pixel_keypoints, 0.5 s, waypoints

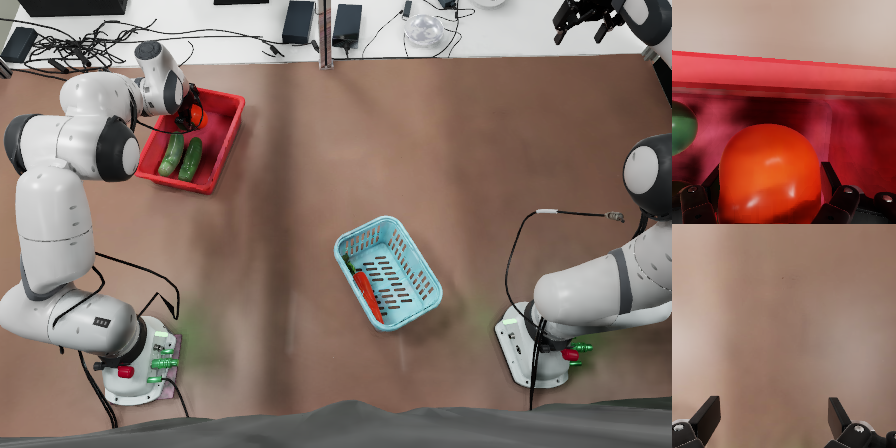R 553 -419 971, 2 44 90, 100 -7 1, 88. L -467 -351 1402, 2 25 97, 17 -95 24, 76. Camera 1182, 1 -40 -92

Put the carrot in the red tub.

L328248354350263369340311364
